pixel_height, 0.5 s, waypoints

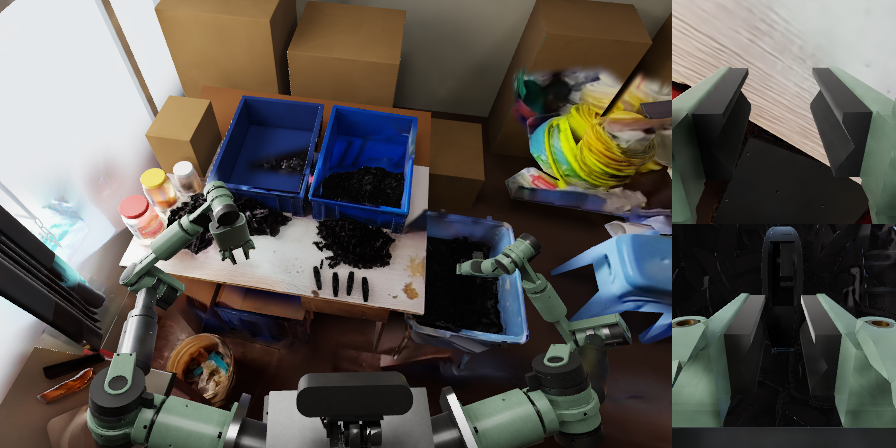R 457 1186 620, 6 91 42, 99 -1 -12, 18. L -287 1111 624, 0 100 0, 90 0 43, 30. Camera 1188, 1 83 56, 100 -1 0

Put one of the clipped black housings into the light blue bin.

R468271002500500500516 L240257078500500500502
